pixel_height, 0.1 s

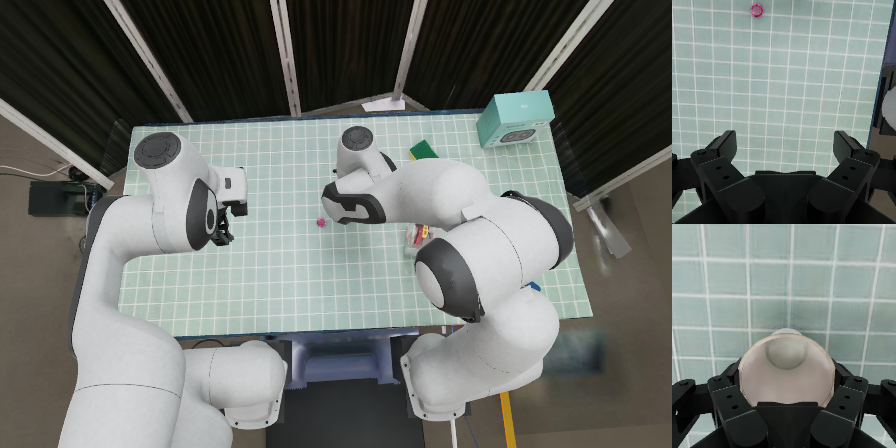R 44 1057 427, -1 100 0, 7 0 -100, 66. L -243 819 271, 4 100 1, 11 0 -99, 85. Camera 1127, 0 95 30, 100 0 0

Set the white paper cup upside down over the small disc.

R351189114501502503501 L237215302504485489500
